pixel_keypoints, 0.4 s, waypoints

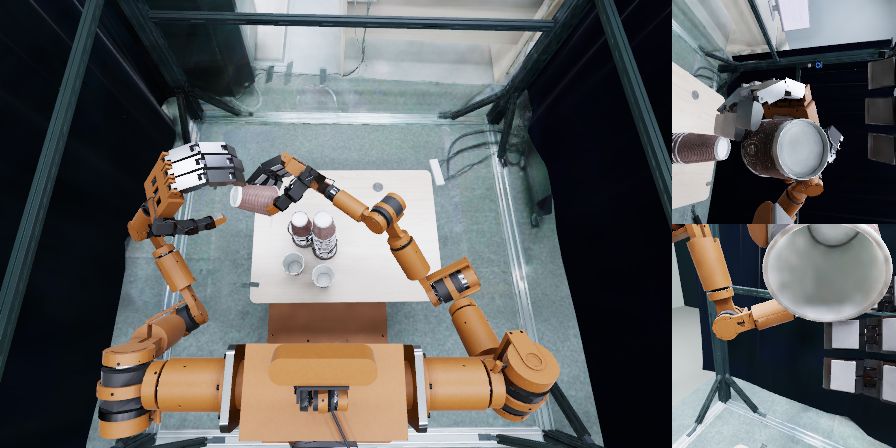R -187 -54 983, -54 84 -10, 34 11 -94, 55, tips -128 -44 139, -172 -124 127, -133 -141 128, -106 -164 117. L -292 -55 916, 66 14 73, 33 -94 -11, 97, tips -131 48 138, -190 157 120, -165 186 119, -136 210 108. Camera 1463, 2 -32 -95

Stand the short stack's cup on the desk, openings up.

R455415528434454572433468589t499500500i500500500r499499500 L342454500394438501381498499t500500500i501499500m501499500r500500500
